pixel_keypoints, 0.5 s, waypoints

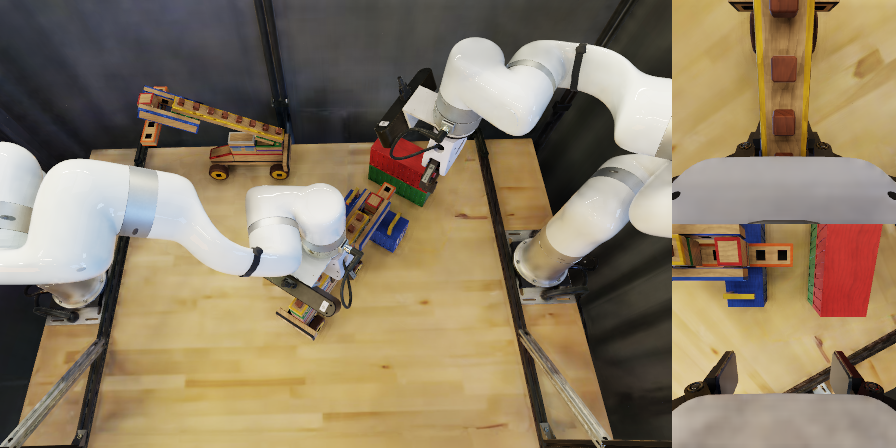R 203 -103 874, 2 44 90, 54 -76 36, 80. L -17 99 918, 2 43 90, -84 -48 25, 31. Camera 988, -2 -44 -90

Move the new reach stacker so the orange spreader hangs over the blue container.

R613369500587453499612396501 L489537505485562503500577506
